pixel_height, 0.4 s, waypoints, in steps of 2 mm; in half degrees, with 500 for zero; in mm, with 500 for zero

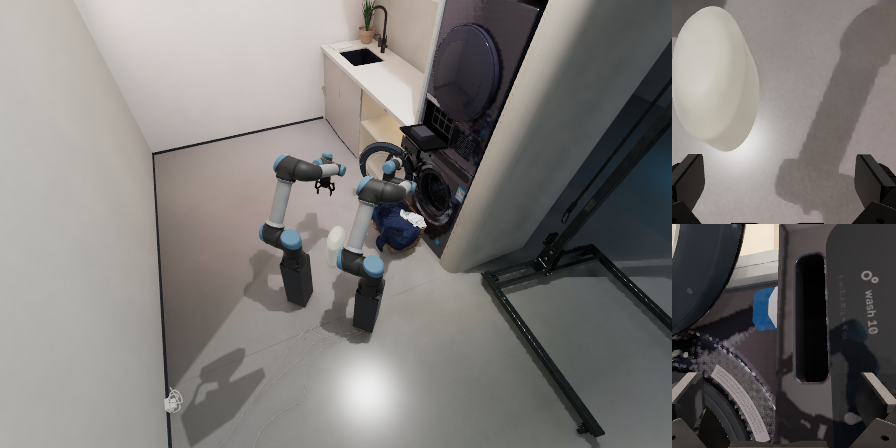R 489 1318 1796, 57 30 76, 31 -94 14, 85. L -87 1574 1706, -9 91 -40, -98 0 21, 85. Camera 2073, 0 74 67, 100 0 0

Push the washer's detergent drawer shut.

R410157377500500500501 L324194249500500500501
